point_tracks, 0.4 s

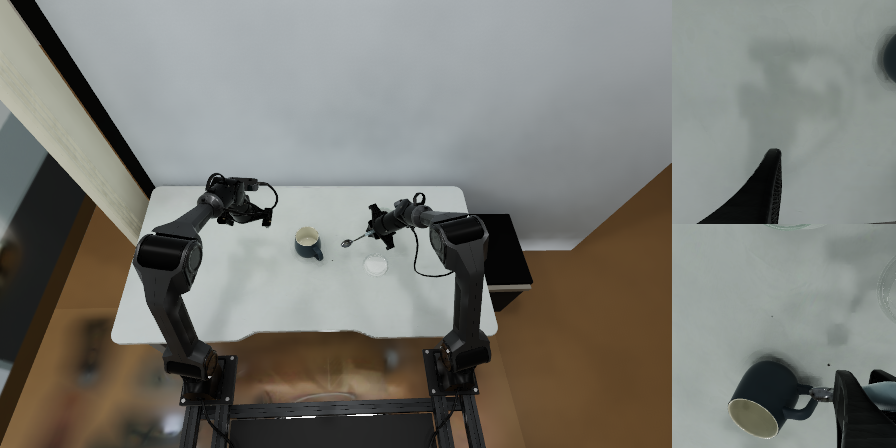R 114 26 1166, -35 26 90, 38 92 -11, 12. L -252 -5 1063, 1 34 94, 100 6 -3, 99. Camera 1154, 1 -54 -84
0: (389.7, 222.3, 1.058)
1: (369.5, 227.6, 1.167)
2: (373.4, 236.7, 1.164)
10: (238.9, 206.4, 0.950)
11: (269.9, 223.5, 1.061)
12: (229.7, 221.2, 1.065)

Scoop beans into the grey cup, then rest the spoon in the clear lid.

0: (410.1, 229.4, 1.068)
1: (386.3, 235.3, 1.172)
2: (387.9, 241.3, 1.169)
10: (238.9, 206.3, 0.951)
11: (270.0, 223.5, 1.061)
12: (229.5, 221.2, 1.065)
